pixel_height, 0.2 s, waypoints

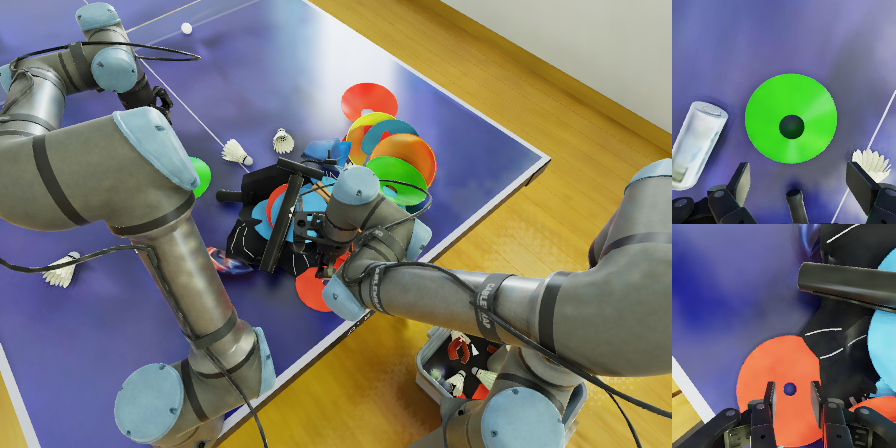R -36 838 436, -26 97 -1, -4 0 100, 36. L -468 738 770, 0 100 -1, 49 1 87, 88. Camera 922, 0 83 55, 100 0 0

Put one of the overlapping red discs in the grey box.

R319267084500500500499 L156135184
